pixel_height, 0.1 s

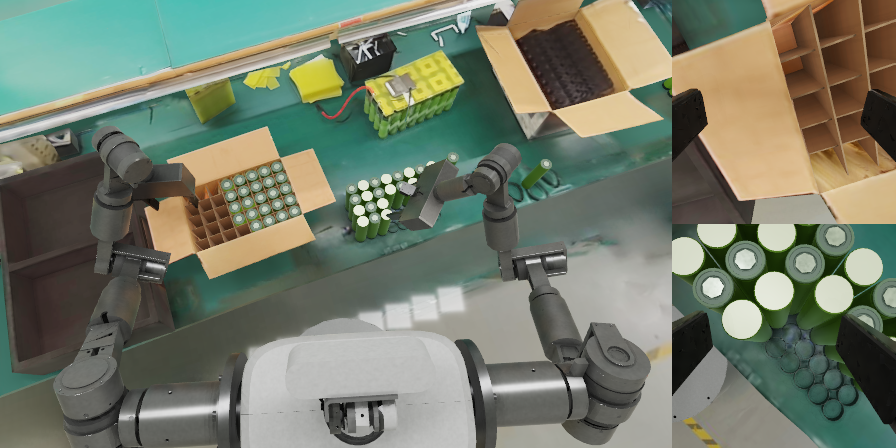R 162 1055 437, -42 88 21, 45 0 89, 75. L -413 1015 421, 4 100 1, 100 -4 5, 94. Camera 1234, 0 94 34, 100 0 0

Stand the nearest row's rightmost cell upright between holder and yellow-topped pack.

R397209172500501500470
